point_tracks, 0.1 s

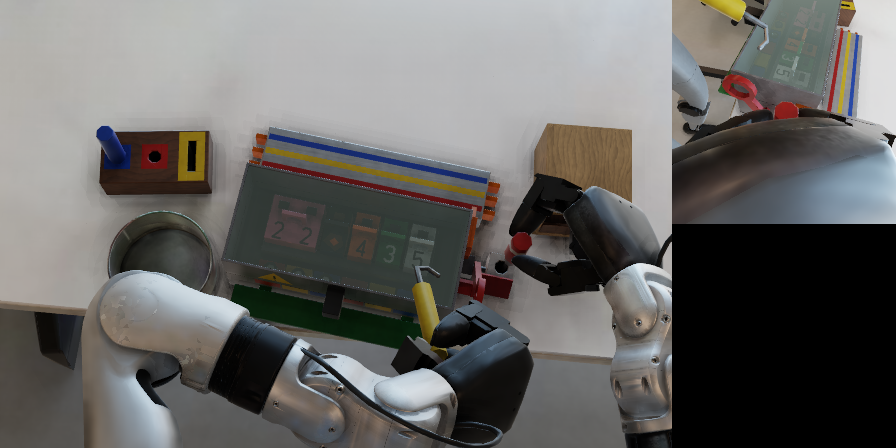R 167 20 949, -80 15 58, -5 -98 18, 16, tips -29 71 133, -27 91 125, -56 38 53. L 79 103 862, -35 -21 91, 87 28 40, 15, tips 28 72 126, 28 94 123, 58 42 50. Camera 1020, 0 -30 -95
0: (651.2, 227.3, 0.879)
1: (523.1, 266.5, 0.946)
2: (520.0, 226.7, 0.953)
3: (-0.029, 0.071, 0.133)
4: (-0.027, 0.091, 0.125)
5: (-0.056, 0.038, 0.053)
10: (505.8, 404.0, 0.753)
11: (450.4, 354.8, 0.869)
12: (414.9, 344.9, 0.855)
13: (0.028, 0.072, 0.126)
14: (0.028, 0.094, 0.123)
15: (0.058, 0.042, 0.050)

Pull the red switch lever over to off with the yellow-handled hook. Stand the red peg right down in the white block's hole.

0: (641.8, 229.2, 0.889)
1: (515.1, 260.0, 0.957)
2: (513.3, 238.4, 0.961)
10: (473.4, 358.8, 0.747)
11: (416.5, 322.3, 0.863)
12: (394.6, 318.6, 0.855)
14: (0.029, 0.094, 0.123)
